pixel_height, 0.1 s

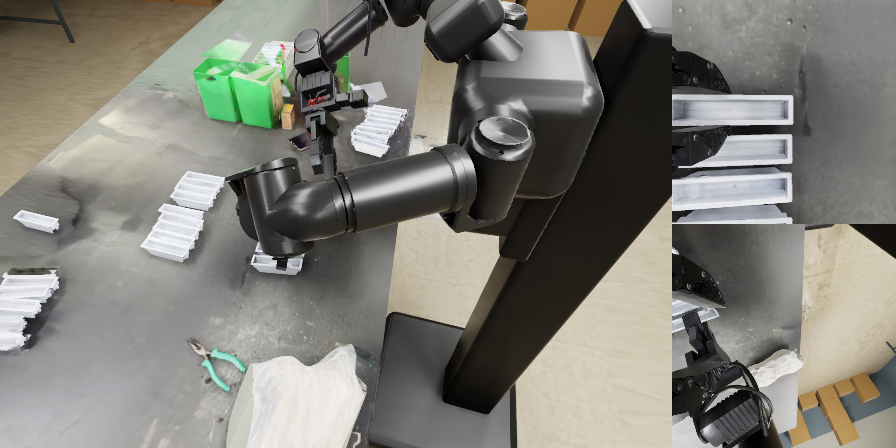R -31 658 781, 5 54 -84, -39 -76 -51, 60. L -144 851 652, -20 98 2, 11 0 99, 33. Camera 893, 0 73 68, 100 0 0

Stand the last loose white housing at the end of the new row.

R325175235500500500501 L282254079500500500509
